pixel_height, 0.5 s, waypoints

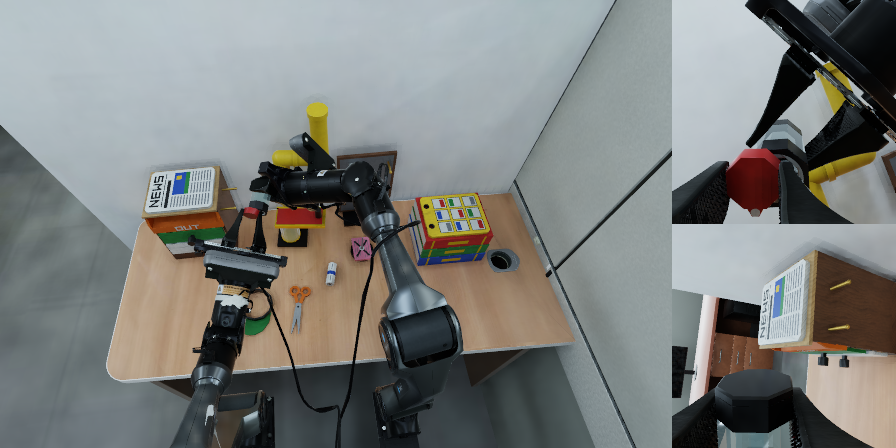R -154 582 471, -86 41 31, 47 88 12, 36. L -173 589 408, 14 -27 95, 93 36 -4, 29. Camera 916, -2 83 55, 100 2 0

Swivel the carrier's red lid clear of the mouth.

R263189334501499501464 L247218325494510456471
